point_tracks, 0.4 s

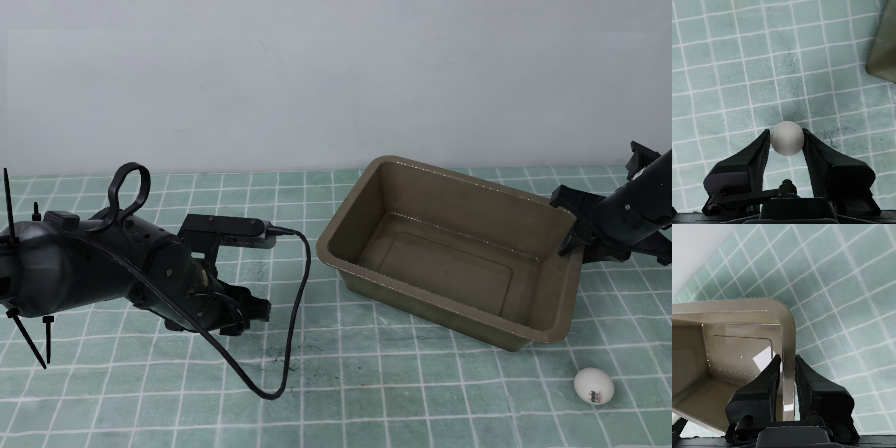R 300 31 594, -16 46 87, 87 48 -9, 15. L -136 112 574, 8 40 91, 99 7 -12, 39. Camera 547, -2 -68 -73
0: (647.4, 201.3, 0.489)
1: (563.9, 242.5, 0.595)
2: (589.6, 256.1, 0.592)
10: (186.0, 290.7, 0.464)
11: (246.3, 319.7, 0.570)
12: (199.2, 315.2, 0.577)

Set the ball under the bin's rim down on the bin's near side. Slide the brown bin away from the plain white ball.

0: (631.1, 179.2, 0.512)
1: (552.8, 227.0, 0.615)
2: (573.9, 236.1, 0.614)
10: (239.9, 298.0, 0.453)
11: (289.2, 327.3, 0.559)
12: (244.4, 323.3, 0.565)
